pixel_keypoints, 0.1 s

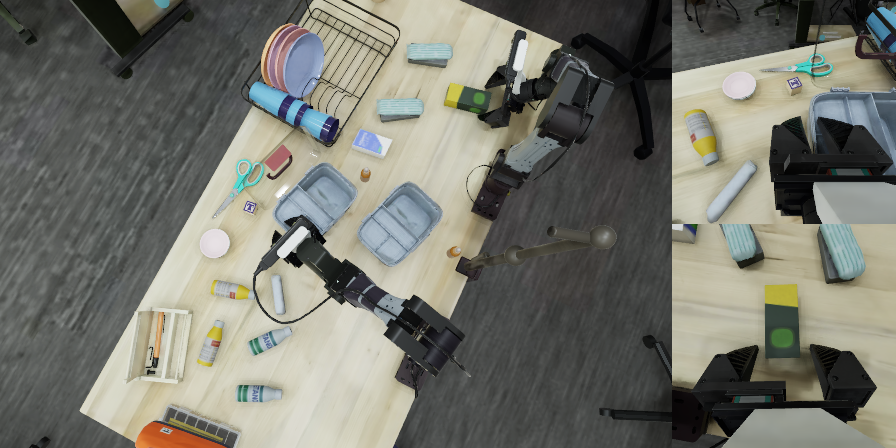R 421 -352 1294, -63 -4 77, 27 -95 18, 89. L -137 11 1171, -62 -48 62, 69 -72 13, 30. Camera 1244, -1 -19 -98

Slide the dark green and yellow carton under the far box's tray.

R687303500644331503649300497 L474542500450502498444511502
